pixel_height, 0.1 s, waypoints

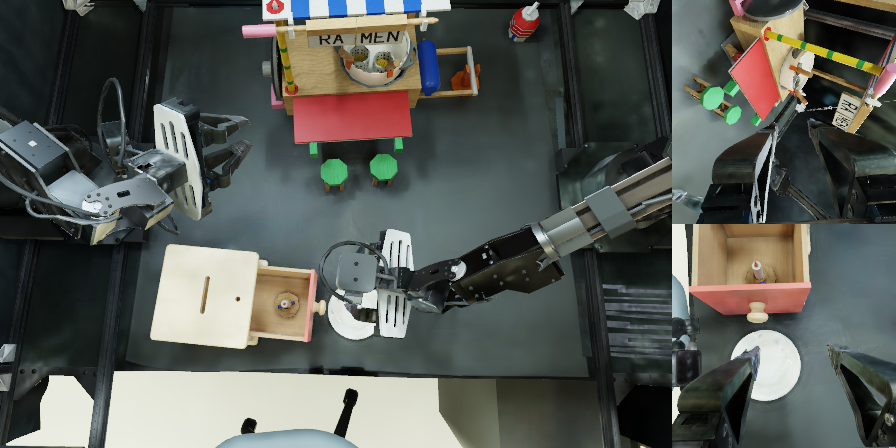R 21 714 66, -62 78 6, 9 0 100, 59. L -129 552 250, 50 53 68, 8 -81 58, 26. Camera 818, -1 97 22, 100 1 0

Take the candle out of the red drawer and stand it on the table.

R374255125500500500501 L249164244483494507501
